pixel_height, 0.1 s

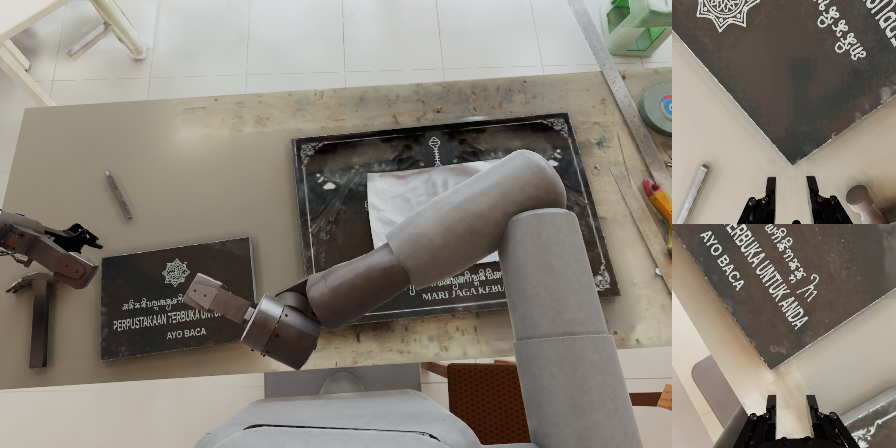R -139 777 15, -25 97 2, 45 10 89, 27. L -511 814 165, 15 99 0, -50 7 -86, 28. Camera 855, -2 96 26, 100 2 0

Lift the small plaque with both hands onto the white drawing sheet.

R259334069500501501501 L091253041500500500501
